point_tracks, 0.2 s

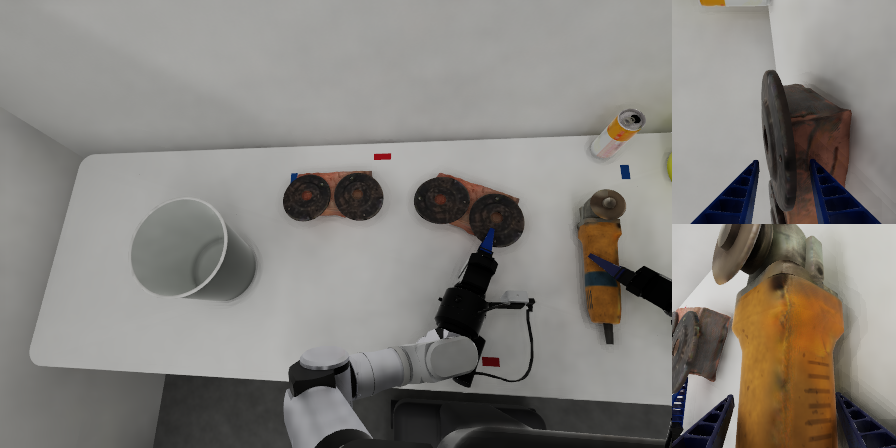R 561 75 827, -40 -51 76, 80 21 57, 73. L 337 28 863, 50 -76 41, 4 49 87, 39. Camera 924, -16 -31 -94
0: (660.3, 296.6, 0.736)
1: (592.2, 256.0, 0.801)
2: (610.3, 263.2, 0.854)
10: (469.4, 281.7, 0.814)
11: (485.2, 242.8, 0.889)
12: (493.2, 230.4, 0.837)

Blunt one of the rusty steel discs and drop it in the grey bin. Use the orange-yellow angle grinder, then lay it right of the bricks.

0: (657.3, 294.4, 0.741)
1: (590.4, 254.6, 0.807)
2: (607.3, 261.3, 0.856)
10: (469.7, 280.1, 0.815)
11: (487.9, 237.4, 0.872)
12: (490.7, 233.2, 0.855)
